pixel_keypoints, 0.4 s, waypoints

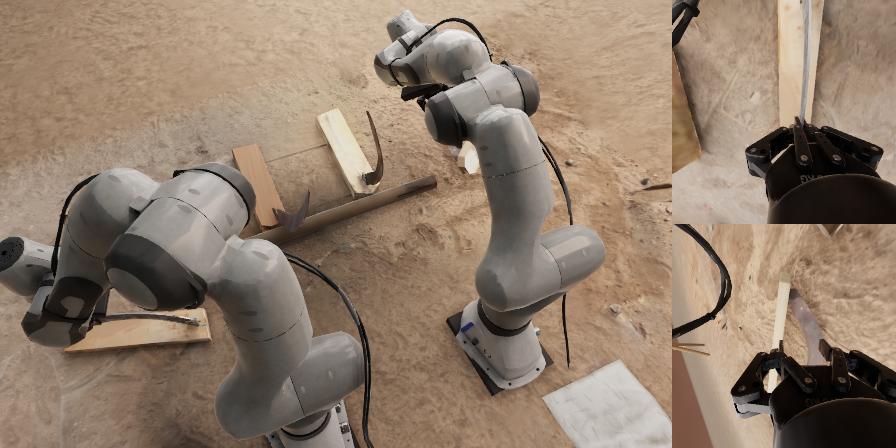R 353 -328 1410, 55 68 49, -73 11 67, 64. L -563 226 1074, 0 52 86, 10 85 -51, 4. Camera 1132, 0 -52 -86

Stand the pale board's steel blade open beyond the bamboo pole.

R608292506636337503614346501 L238610487260646489261636486
